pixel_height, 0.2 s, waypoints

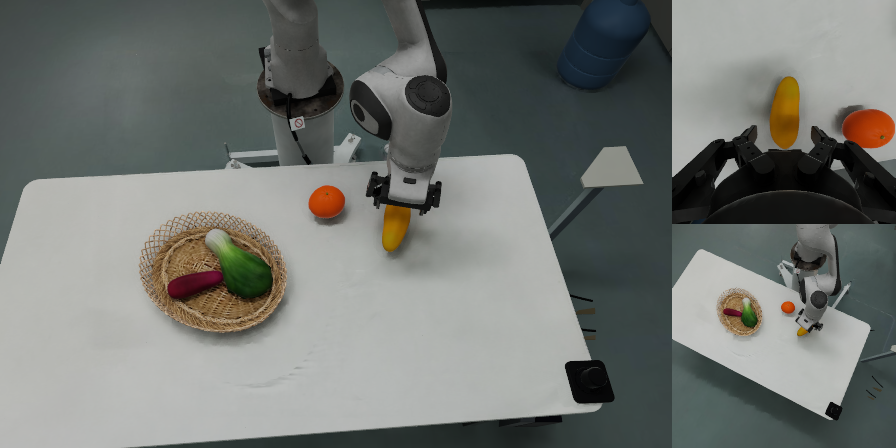R 140 812 477, 1 100 0, -98 1 18, 85. Camera 887, 1 88 47, 100 -1 0

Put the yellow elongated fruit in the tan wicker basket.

R399210064500500500500
